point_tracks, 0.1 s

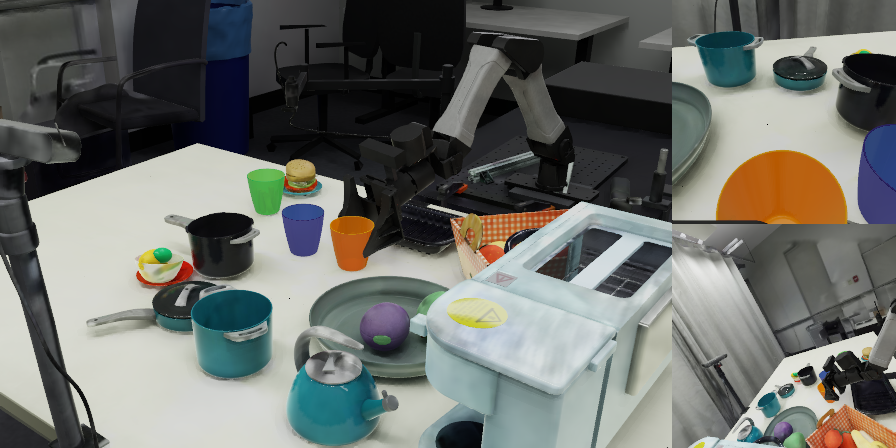R 32 37 1316, -73 53 -43, -64 -31 70, 73. Camera 614, 0 -91 -41
0: (401.1, 209.4, 1.368)
1: (371.7, 253.7, 1.284)
2: (337.3, 236.2, 1.349)

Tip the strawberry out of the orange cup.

0: (407.2, 199.4, 1.371)
1: (377.4, 241.7, 1.286)
2: (342.7, 224.0, 1.352)
